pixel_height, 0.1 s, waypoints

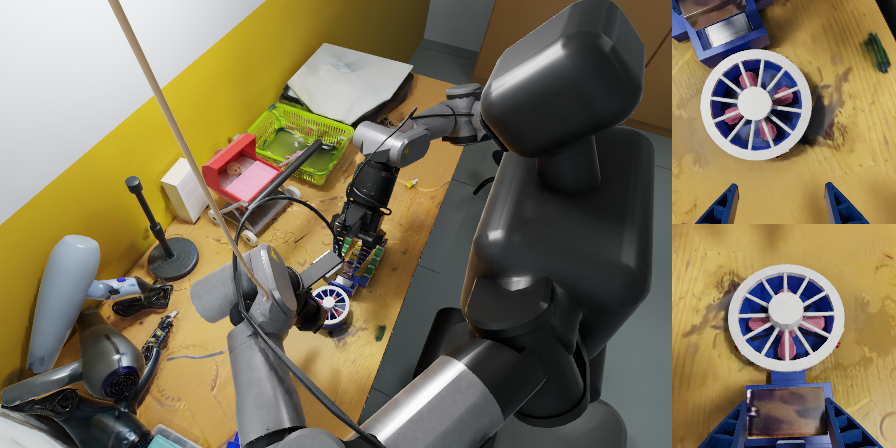R 23 778 460, -28 78 -56, -89 0 45, 41. L -45 744 333, 32 90 28, 67 0 -75, 45. Camera 866, 0 81 59, 100 0 0

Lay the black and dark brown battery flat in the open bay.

R346266085500502500459 L314312122500500500501
